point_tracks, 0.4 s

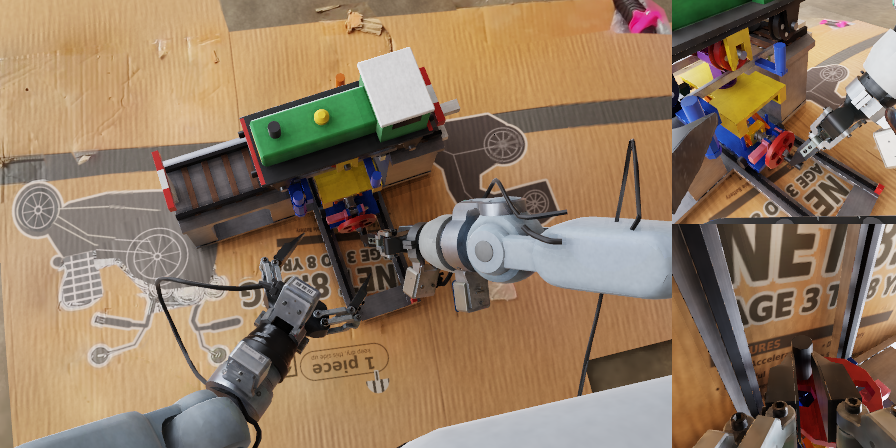R 50 22 1220, -56 -2 83, -82 15 -55, 12. L 2 39 1028, 49 -68 54, 85 51 -14, 101. Camera 1206, 0 -27 -96
0: (417.8, 241.3, 1.121)
1: (376.1, 236.6, 1.229)
2: (360.0, 239.7, 1.211)
10: (289.3, 321.9, 0.963)
11: (376.8, 277.5, 1.019)
12: (298.4, 230.1, 1.036)

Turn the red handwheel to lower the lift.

0: (410.9, 243.8, 1.121)
1: (366.5, 239.2, 1.226)
2: (356.3, 241.2, 1.215)
10: (289.3, 321.9, 0.963)
11: (376.9, 277.7, 1.019)
12: (298.5, 230.2, 1.036)
